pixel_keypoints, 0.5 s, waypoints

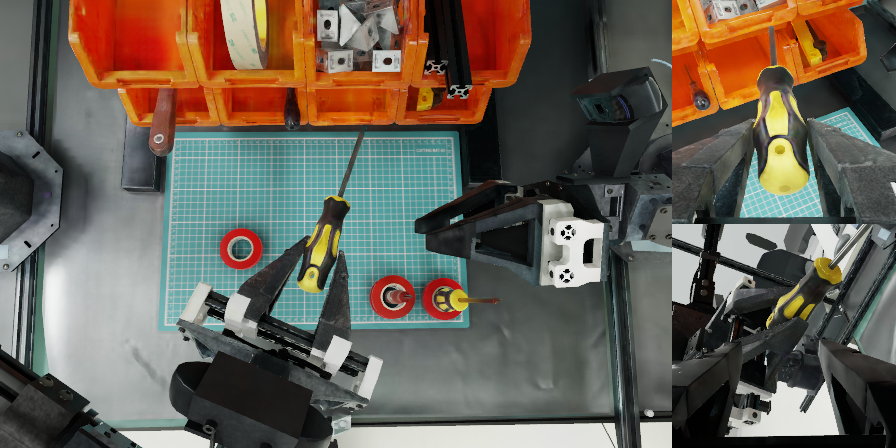R 85 6 372, -100 5 3, 2 -24 97, 43. L -16 32 388, 36 -82 44, 92 39 -2, 27. Camera 678, 2 -16 -99

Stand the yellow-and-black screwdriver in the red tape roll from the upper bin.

R722553428570528407559544436 L387837399487613364463593365
